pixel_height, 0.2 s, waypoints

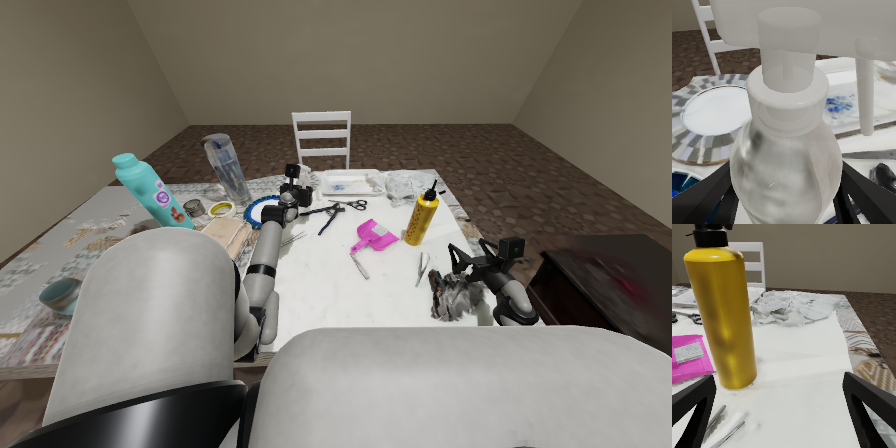R 351 444 344, -18 8 98, 98 0 18, 90. L -126 458 627, 25 31 92, 96 -1 -26, 57. Base. Camera 557, -1 72 69, 100 1 0

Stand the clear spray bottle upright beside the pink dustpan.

R467245113500500500499 L304189100500500500493 B500500500
